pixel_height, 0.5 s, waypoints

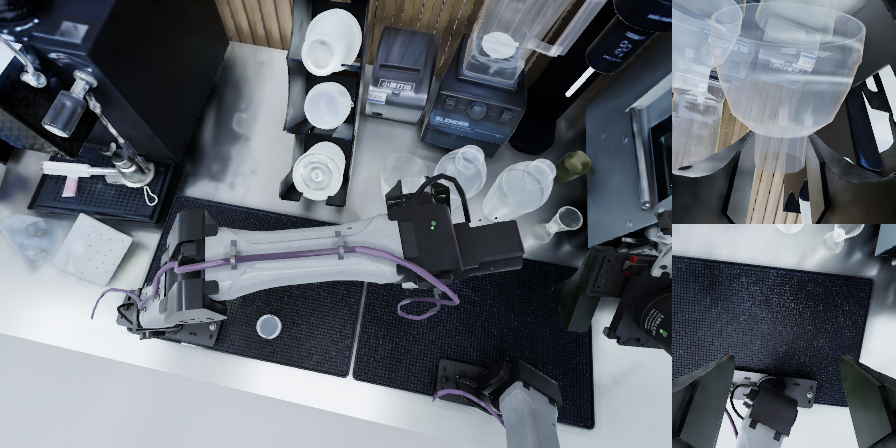R 330 457 63, 5 76 64, 100 0 -9, 86. L 126 527 240, 12 73 67, -98 20 -5, 37. Camera 740, 0 95 32, 100 0 0

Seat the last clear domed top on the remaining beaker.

R597293283500500500501 L414187194507506521463
